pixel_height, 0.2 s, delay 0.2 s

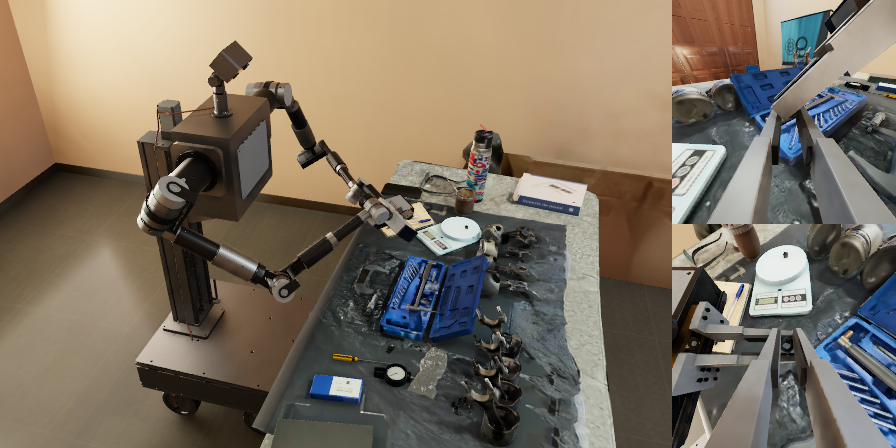R 252 1178 1682, 54 69 47, 51 17 -84, 10. L 248 1194 1690, 51 17 -85, -86 -1 -52, 12. Base. Head 0 43. Camera 1304, 0 56 83, 100 0 0

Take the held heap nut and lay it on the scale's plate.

R411231126500500501512 L409234109501500499494 B500500500 E500499
